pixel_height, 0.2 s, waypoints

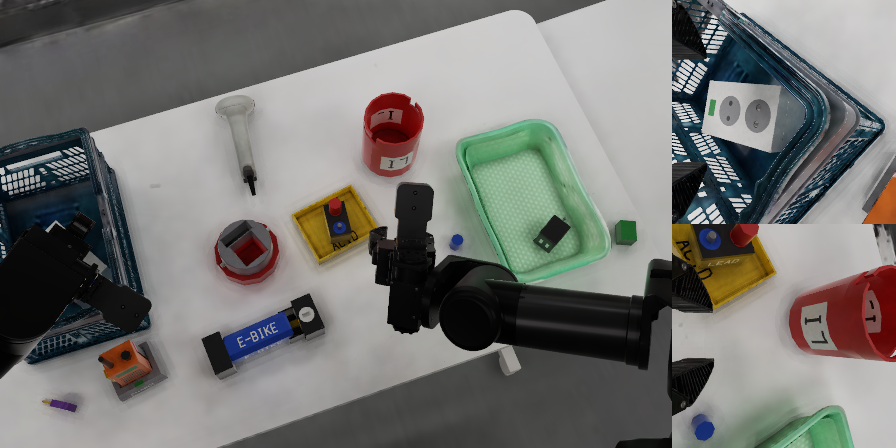R 101 1091 401, 3 80 60, 100 2 -7, 39. L -404 1008 339, -33 88 33, -54 11 -83, 85. Camera 1166, 0 93 36, 100 0 0

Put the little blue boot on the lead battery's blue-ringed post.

R424240074496514501501 L058257158500499500501
